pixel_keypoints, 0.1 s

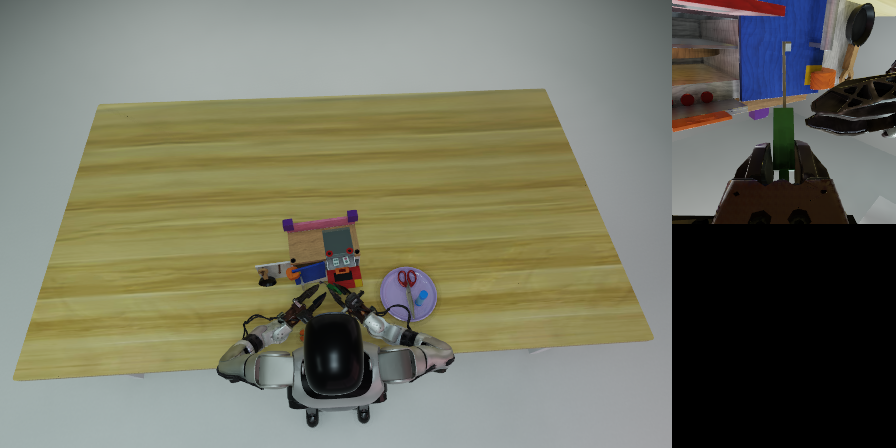R -8 194 1141, -74 -61 27, -67 69 -27, 13. L -48 207 1158, 74 -67 12, -58 -72 -39, 28. Camera 1299, -1 -46 -89

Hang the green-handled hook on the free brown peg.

R528635500499592497495599500 L456644500480594498491613501
